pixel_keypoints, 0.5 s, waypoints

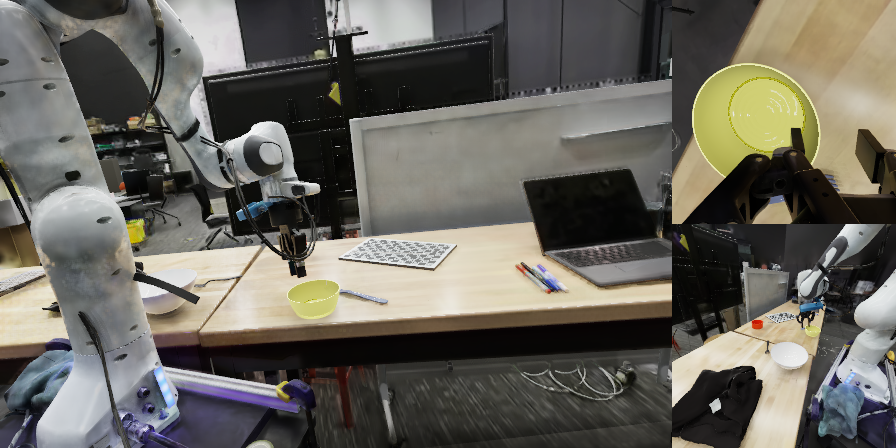R -90 113 910, 19 98 5, -42 3 91, 45. Camera 395, -12 -96 -25

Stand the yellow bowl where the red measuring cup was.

R456498496472574495462569502
